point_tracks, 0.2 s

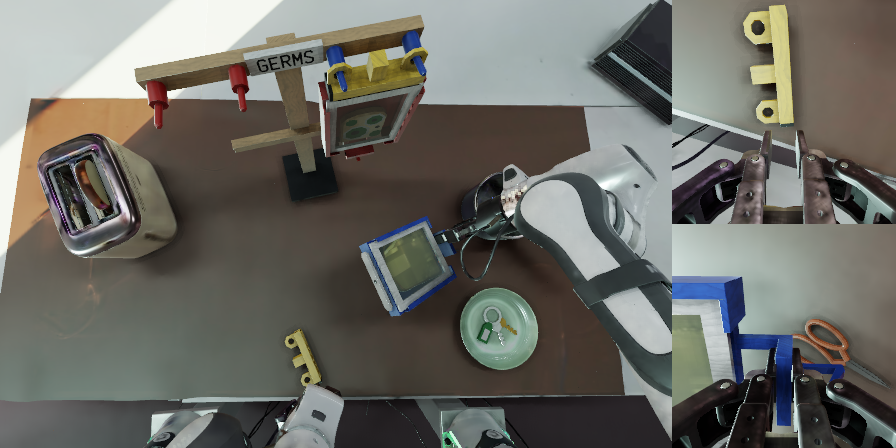R 249 33 662, -51 35 79, 75 -26 60, 12. L -50 367 616, 0 13 99, 94 -35 5, 24. Camera 763, 2 -15 -99
0: (490.3, 219.6, 0.568)
1: (438.5, 240.0, 0.652)
2: (445.7, 236.0, 0.672)
10: (307.6, 423.2, 0.497)
11: (322.5, 388.2, 0.617)
12: (303.5, 395.8, 0.615)

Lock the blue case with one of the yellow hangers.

0: (490.5, 219.8, 0.567)
1: (440.0, 239.3, 0.656)
2: (444.5, 236.8, 0.668)
10: (311.9, 414.4, 0.515)
11: (324.0, 382.0, 0.636)
12: (306.1, 390.9, 0.632)
